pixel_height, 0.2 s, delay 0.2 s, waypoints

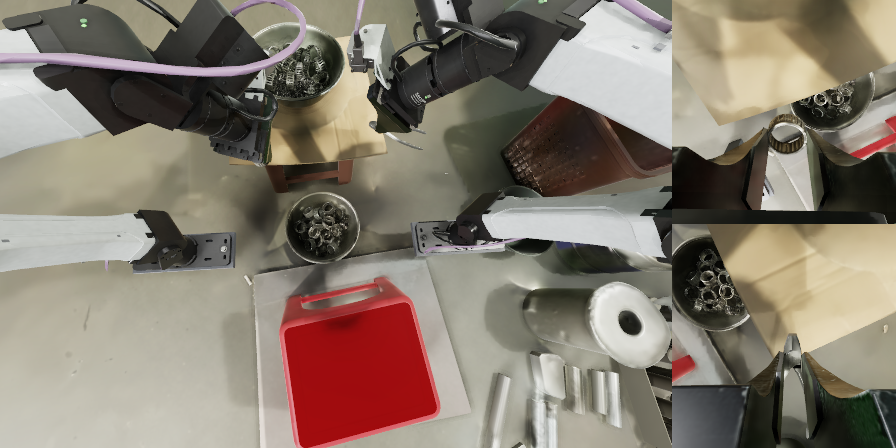R 102 395 302, -56 80 20, 25 -6 97, 16. L -125 405 240, 20 88 43, 96 -7 -28, 34. Camera 740, 4 97 25, 100 -4 0

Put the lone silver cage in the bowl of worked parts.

R444124330500527491484 L297193296499547507493
